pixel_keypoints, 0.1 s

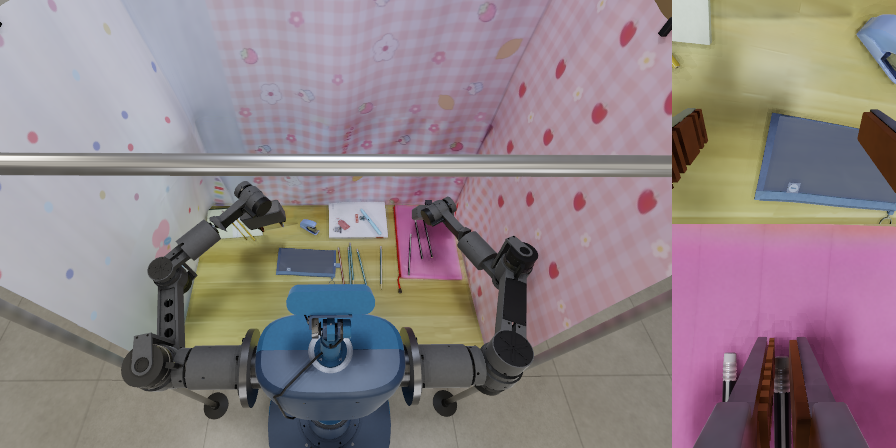R 365 -32 1425, -3 10 99, 100 -1 3, 6. L -237 10 1277, 11 37 92, 97 -24 -2, 68. Camera 1196, 2 -56 -83

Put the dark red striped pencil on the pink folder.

R595486510585492509589492509 L427485500448500500425508500
